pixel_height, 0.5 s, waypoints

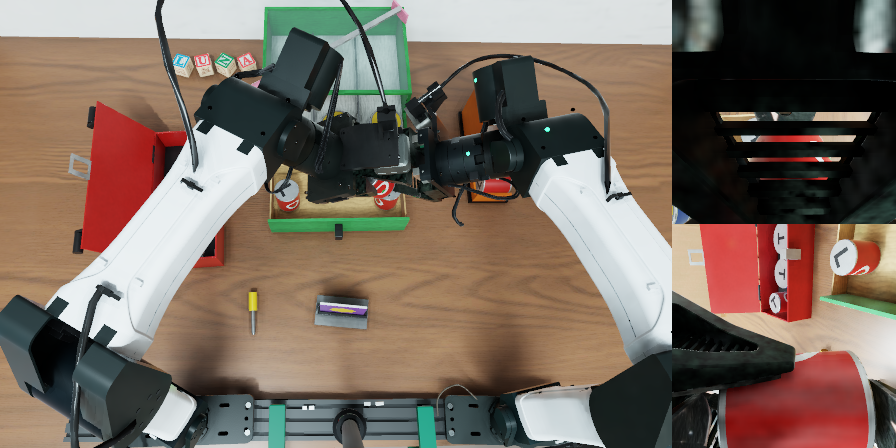R 73 540 252, -85 53 6, 53 84 11, 73. L 58 540 251, 63 77 7, 1 9 -100, 44. Camera 785, 2 95 32, 100 -3 0

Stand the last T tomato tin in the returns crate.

R416176262529502499501 L331171231501500500456
